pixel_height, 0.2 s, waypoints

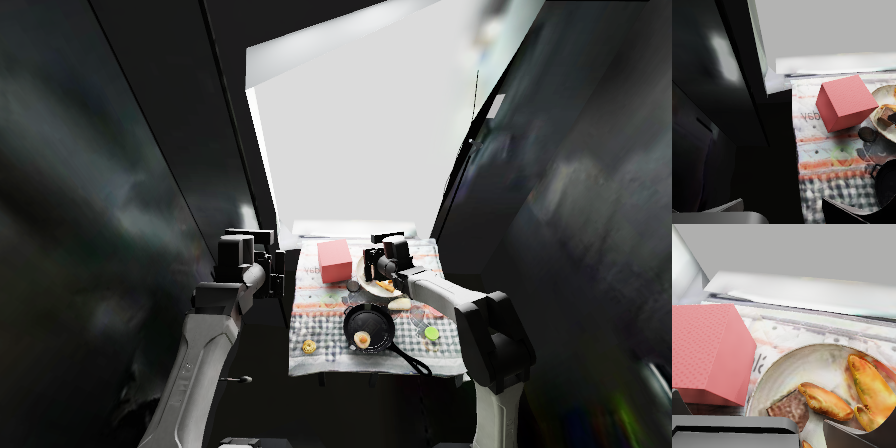R 128 783 550, -26 61 75, 96 10 26, 65. L -172 606 387, 4 66 75, 100 1 -6, 74. Camera 853, 0 72 70, 100 0 0

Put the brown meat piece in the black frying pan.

R374271052499500500499 L264284247500500500500
